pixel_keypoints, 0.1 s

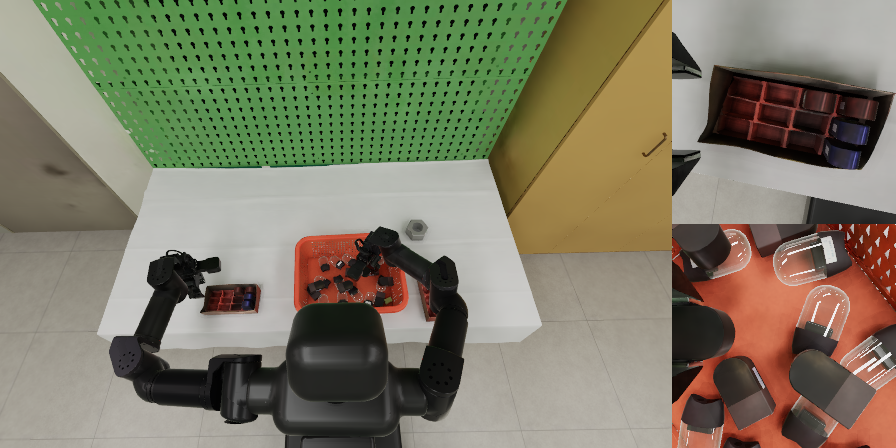R 133 188 1446, 3 52 86, -82 -47 32, 36. L -517 251 1314, 9 58 81, 19 79 -59, 55. Camera 1403, -2 -53 -85

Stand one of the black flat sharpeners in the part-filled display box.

R529546486528567490524563482 L359572498374606497372585494
